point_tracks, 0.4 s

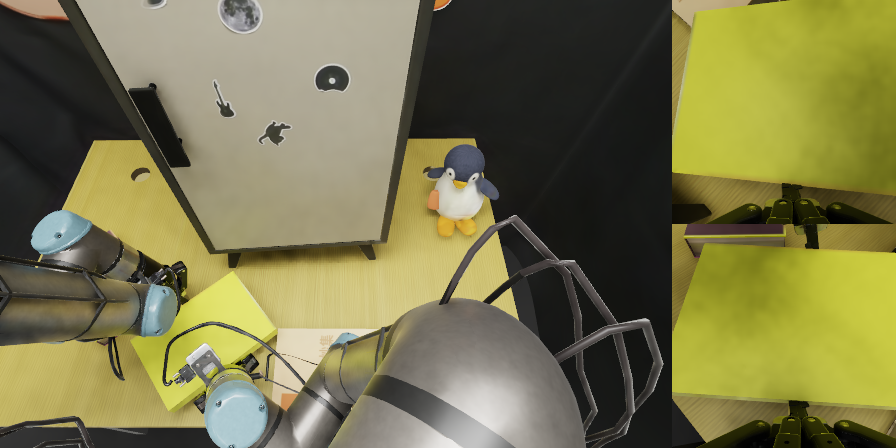R -218 301 782, -30 19 93, 73 -58 36, 0. L -332 163 861, 32 49 81, -71 69 -14, 0. Camera 902, -1 -53 -85
0: (228.7, 387.5, 0.670)
1: (221.7, 379.5, 0.779)
2: (230.2, 372.2, 0.786)
10: (144.5, 277.7, 0.764)
11: (180.3, 302.1, 0.859)
12: (187.4, 295.4, 0.862)

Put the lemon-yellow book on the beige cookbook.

0: (244.0, 390.7, 0.663)
1: (234.4, 380.8, 0.771)
2: (242.9, 373.7, 0.778)
10: (160.5, 281.2, 0.761)
11: (194.5, 306.0, 0.855)
12: (201.6, 299.5, 0.858)
